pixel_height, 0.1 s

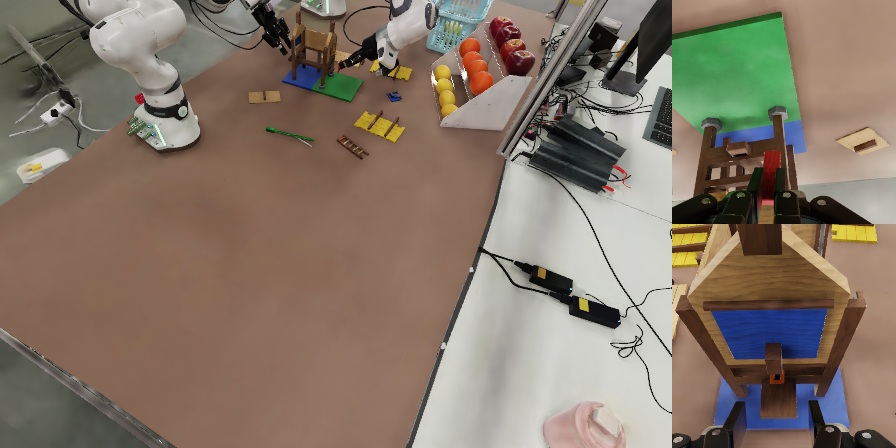R -139 762 1357, 60 77 -23, -36 0 -93, 48. L 76 733 1223, -67 67 31, -51 -11 -86, 13. Camera 862, 5 82 58, 100 -6 0

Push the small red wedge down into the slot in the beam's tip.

R287048100500500500501 L344059137525487488489
